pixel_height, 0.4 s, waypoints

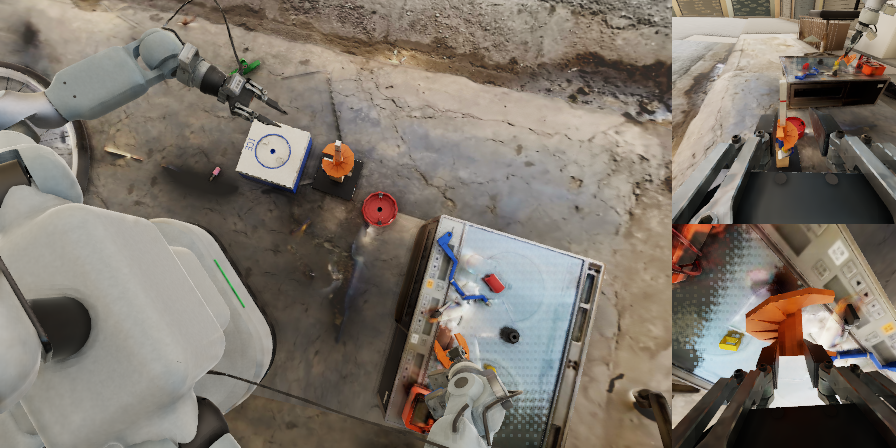R 312 967 -228, 24 97 7, -49 6 87, 26. L -138 862 349, 87 25 -41, -42 -3 -91, 34. Camera 1253, 0 99 11, 100 0 0

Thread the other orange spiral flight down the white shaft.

R437314314515484490474 L279115400502502501499
